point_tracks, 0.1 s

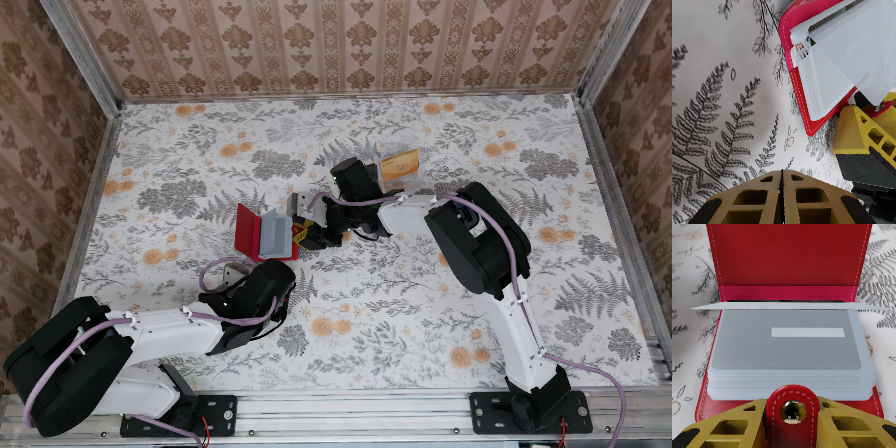R -75 18 1059, -82 28 51, -1 -88 47, 21. L -104 107 999, 21 -26 94, 19 -93 -30, 0. Camera 947, -3 -50 -86
0: (347.6, 216.2, 0.998)
1: (299.4, 241.5, 1.049)
2: (299.9, 224.0, 1.068)
10: (261.8, 304.0, 0.886)
11: (283.6, 274.1, 0.996)
12: (282.0, 283.3, 1.002)

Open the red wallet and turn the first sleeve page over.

0: (350.9, 219.4, 0.998)
1: (303.5, 246.0, 1.049)
2: (303.0, 233.2, 1.064)
10: (266.3, 285.2, 0.900)
11: (287.7, 254.9, 1.007)
12: (286.6, 264.0, 1.014)
